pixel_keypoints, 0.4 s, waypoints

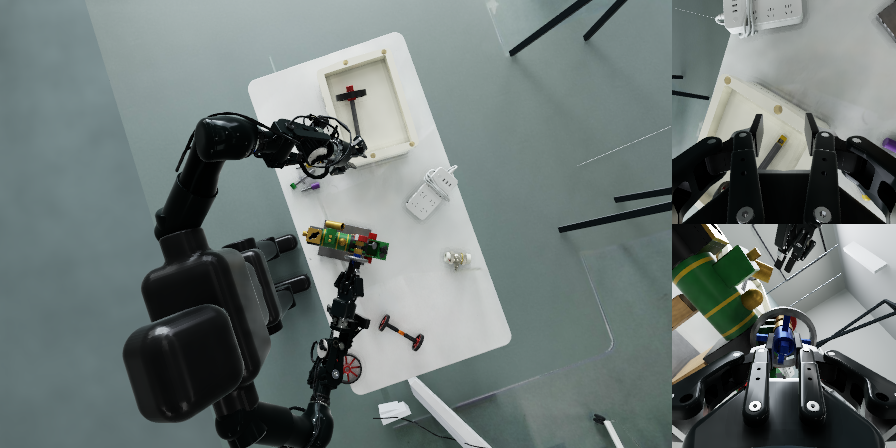R 58 126 1210, 25 -97 4, 52 10 -84, 24. L 67 -191 1177, 49 2 87, -67 65 36, 42. Camera 1414, 0 -4 -100

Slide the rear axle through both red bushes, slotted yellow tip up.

R509617501517559499520562502 L501346515519363507524338511
